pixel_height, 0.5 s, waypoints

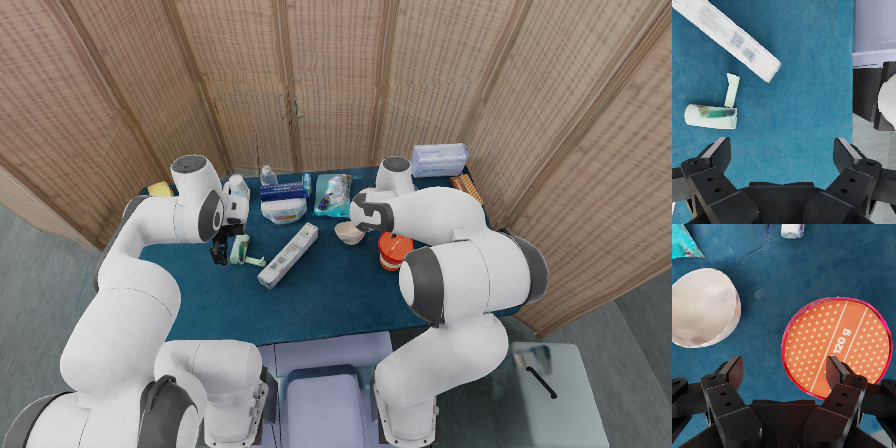R 158 1005 614, 0 100 -1, 95 0 -32, 70. L -293 870 475, 0 100 -5, 3 -5 -100, 85. Camera 1172, 1 84 54, 100 -1 0

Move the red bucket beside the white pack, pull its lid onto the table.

R380237135500499500456
